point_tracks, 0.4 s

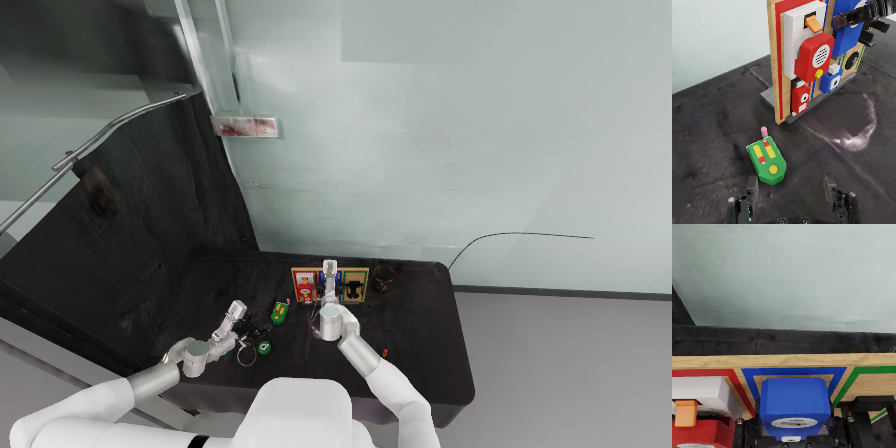R -21 216 1128, -1 -27 96, 100 0 1, 54. L -262 343 1083, 53 -16 83, 79 46 -41, 65. Camera 1186, 1 -68 -74
0: (329.9, 300.0, 1.012)
1: (320.0, 283.3, 1.127)
2: (340.3, 283.2, 1.128)
10: (233.7, 337.7, 0.983)
11: (269.7, 328.9, 1.066)
12: (253.0, 314.7, 1.101)

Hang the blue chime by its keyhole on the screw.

0: (330.2, 300.5, 1.016)
1: (322.2, 283.7, 1.131)
2: (338.6, 283.6, 1.132)
10: (233.7, 337.8, 0.983)
11: (269.9, 329.1, 1.065)
12: (253.0, 314.7, 1.101)
